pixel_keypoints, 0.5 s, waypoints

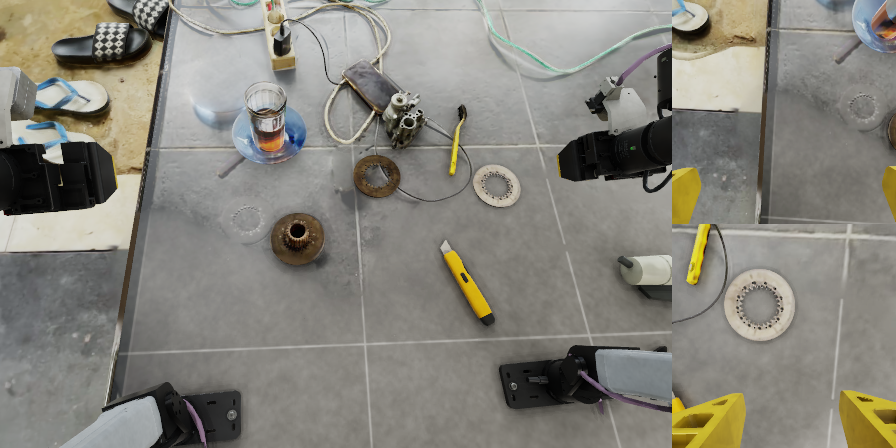R 390 -93 597, -10 5 99, 99 -10 10, 48. L -310 -50 412, -8 -13 99, 99 -9 7, 94. Camera 685, 4 -36 -93

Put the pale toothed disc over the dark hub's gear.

R726399769670435719701429716
